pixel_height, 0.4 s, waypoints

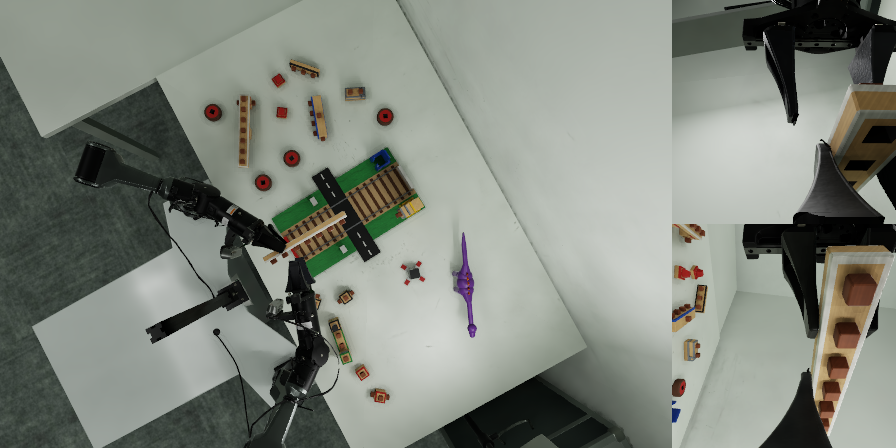R -91 1026 -53, -17 -5 98, -13 -99 -7, 55. L -128 1031 -11, 86 -6 -52, 12 99 9, 31. Camera 1331, 0 100 4, 100 0 0

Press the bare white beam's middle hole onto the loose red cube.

R296254303501501500501 L282247300500500500469
